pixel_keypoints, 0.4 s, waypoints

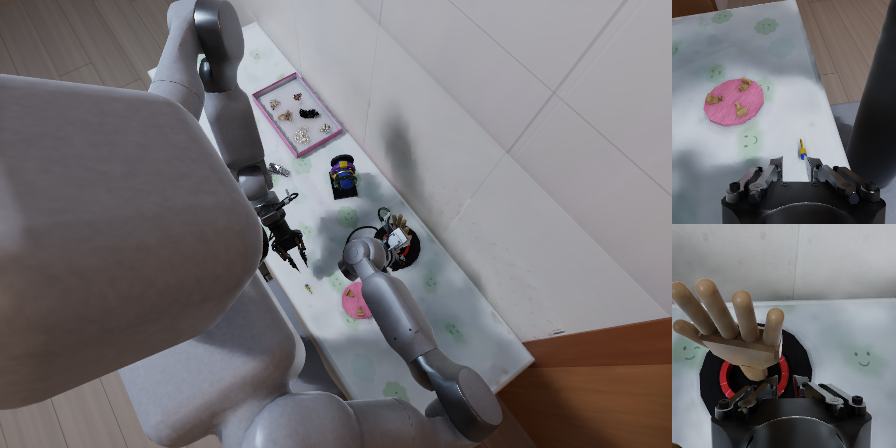R 192 90 1097, 43 6 90, 55 78 -31, 16. L -96 128 1066, 39 80 46, -87 48 -9, 24. Camera 1105, 0 -38 -93

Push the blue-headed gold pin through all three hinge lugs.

R552546501561540499566550502 L445522490459576487469566491
